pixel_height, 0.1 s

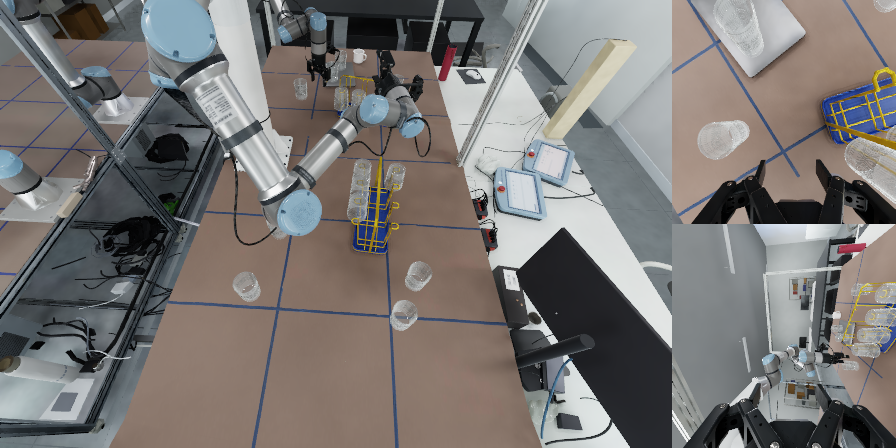R 149 493 1023, -27 -13 95, -3 99 13, 88. L -84 852 1548, -3 100 4, 81 4 -59, 79. Camera 1004, 1 82 57, 100 -1 0

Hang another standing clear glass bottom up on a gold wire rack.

R377064511 L308082121500496502499
